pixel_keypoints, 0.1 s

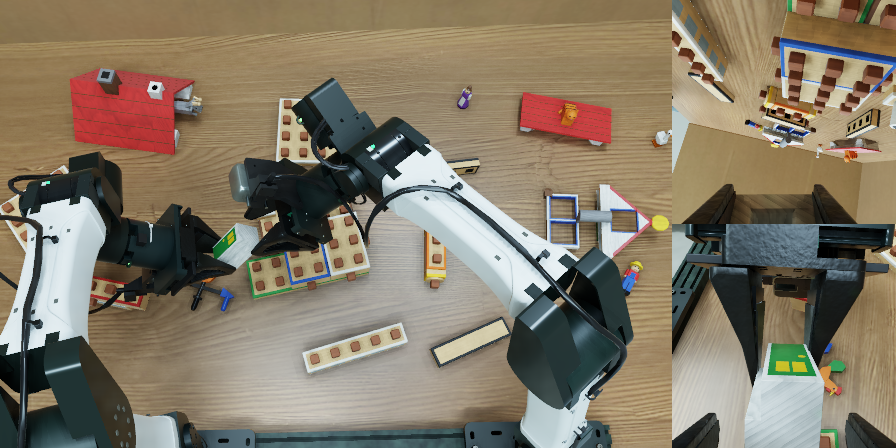R -101 10 729, -77 47 44, -24 -84 48, 53. L -151 48 770, 76 19 62, -20 -84 51, 31. Camera 906, 0 -34 -94

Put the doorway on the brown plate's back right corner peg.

R491454518427559517418485522 L307533506392546492394564512
